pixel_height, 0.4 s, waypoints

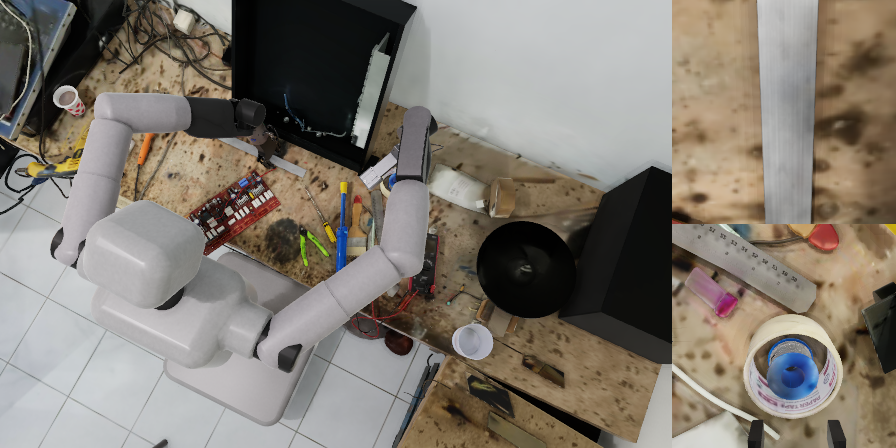R 177 1347 504, -1 100 1, -57 -1 82, 40. L -186 1467 586, 20 98 -9, 43 0 90, 36. Camera 1482, 0 97 25, 100 0 0

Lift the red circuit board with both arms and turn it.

R397175132500500501497 L271154065499502500501
